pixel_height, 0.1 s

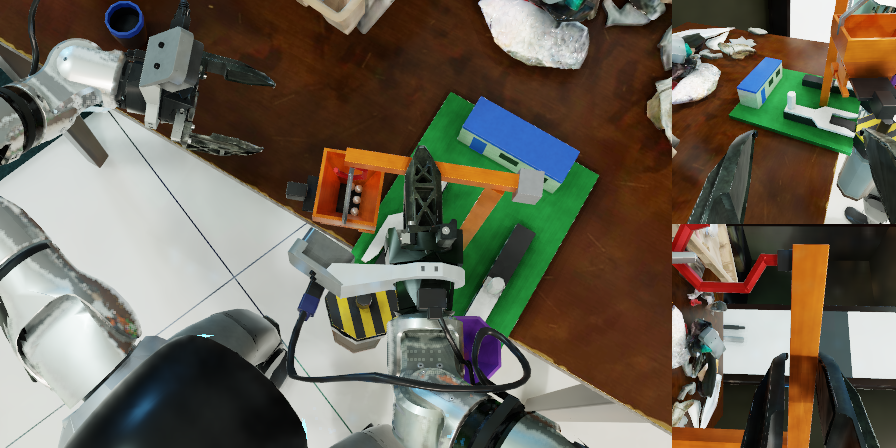R 72 684 219, 1 2 100, 1 -100 2, 14. L -77 799 305, 97 18 -17, -17 -1 -98, 64. Camera 987, 0 97 24, 100 0 0

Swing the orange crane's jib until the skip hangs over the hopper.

R412181303500486499486 L258115188
